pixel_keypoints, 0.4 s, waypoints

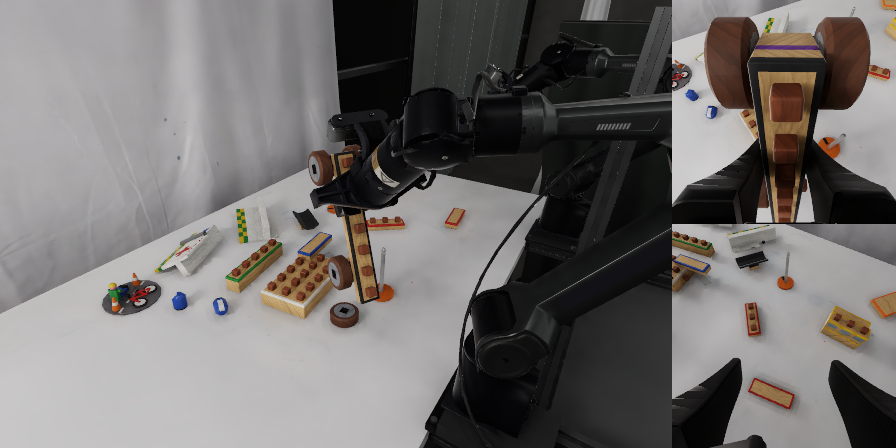R 320 -231 972, -74 55 40, 11 -48 87, 69. L 23 -29 598, -33 30 90, 89 -21 39, 31. Camera 497, 0 -88 -47

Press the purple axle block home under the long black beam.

R679310502638370497630354505 L553420500522469490510472510
